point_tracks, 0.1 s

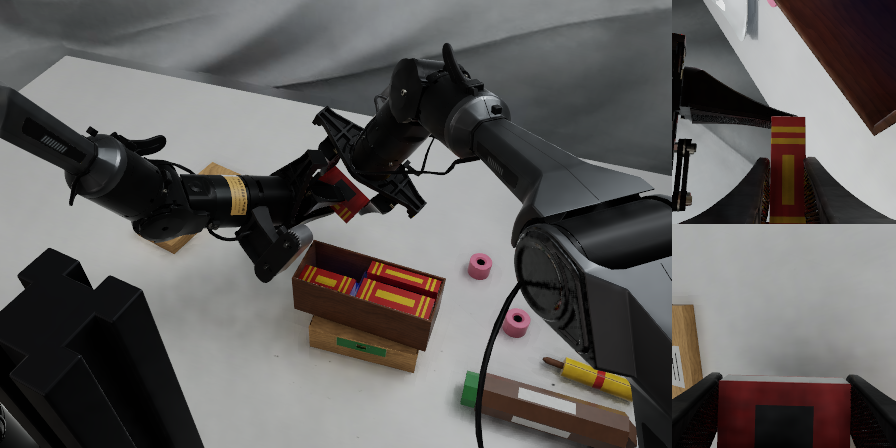R 17 -48 733, -33 35 88, 71 70 -2, 64. L -8 -28 709, 77 -3 64, -52 55 65, 17. Camera 616, 0 -70 -72
0: (387.3, 141.4, 0.628)
1: (326.0, 163.5, 0.734)
2: (372.3, 209.1, 0.732)
10: (245.5, 201.9, 0.632)
11: (321.7, 209.8, 0.721)
12: (337.2, 192.6, 0.697)

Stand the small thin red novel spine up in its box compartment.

0: (387.3, 141.5, 0.628)
1: (328.2, 165.8, 0.734)
2: (370.1, 207.1, 0.732)
10: (245.5, 201.9, 0.632)
11: (323.9, 207.2, 0.718)
12: (334.8, 195.2, 0.700)
